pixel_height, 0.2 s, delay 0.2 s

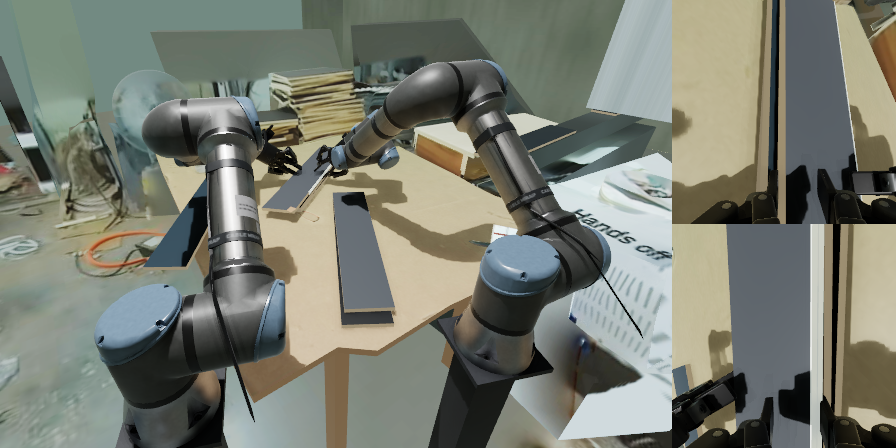R -60 539 1241, -68 71 19, 68 71 -19, 36. L -154 537 1262, 73 61 31, 68 -71 -19, 33. Camera 584, 0 53 85, 100 0 0

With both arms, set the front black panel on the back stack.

R326169062500500500540 L290164070500500500495
